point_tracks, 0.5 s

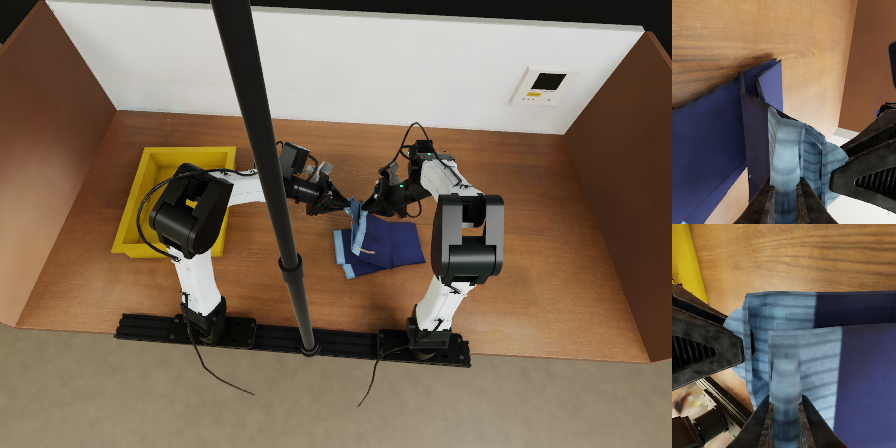R 79 -41 916, -72 28 63, 68 46 57, 11. L 23 -51 935, 88 27 40, 48 -47 -74, 11. Camera 912, 2 -51 -86
0: (406.3, 192.5, 0.840)
1: (362.9, 205.2, 0.907)
2: (370.6, 211.1, 0.925)
10: (303.2, 190.8, 0.886)
11: (347.9, 201.6, 0.923)
12: (341.9, 207.7, 0.946)

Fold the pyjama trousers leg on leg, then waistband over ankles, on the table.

0: (440.0, 162.3, 0.733)
1: (385.5, 173.6, 0.792)
2: (389.5, 178.8, 0.806)
10: (316.0, 157.7, 0.773)
11: (367.1, 171.5, 0.803)
12: (362.9, 176.7, 0.819)
